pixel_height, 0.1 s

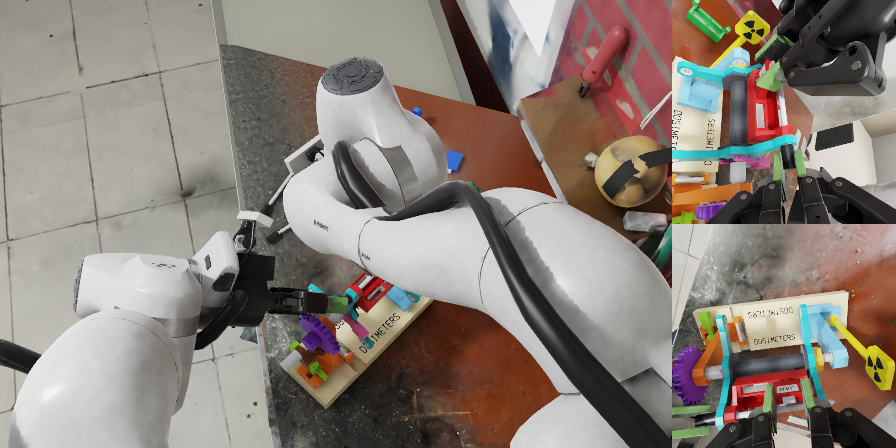R 51 976 544, 10 99 -7, 69 -2 72, 28. L 0 984 459, 89 44 13, 45 -80 -41, 13. Camera 1208, 0 86 51, 100 0 0

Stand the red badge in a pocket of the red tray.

R371251226500500501473 L336305223500500500487
